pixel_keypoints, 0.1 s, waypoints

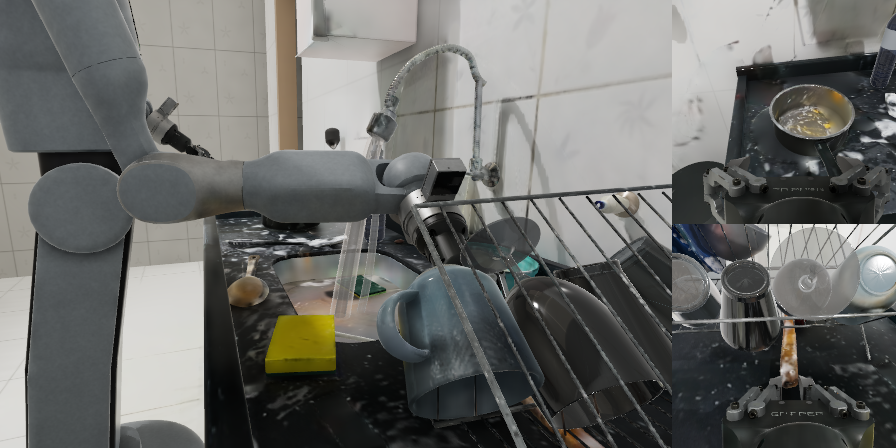R 163 140 379, 14 68 -72, -99 5 -15, 20. L -330 -153 1162, 79 55 28, 20 22 -96, 102. Camera 245, 0 -98 -20

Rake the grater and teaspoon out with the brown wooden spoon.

R583573502630714498610716507
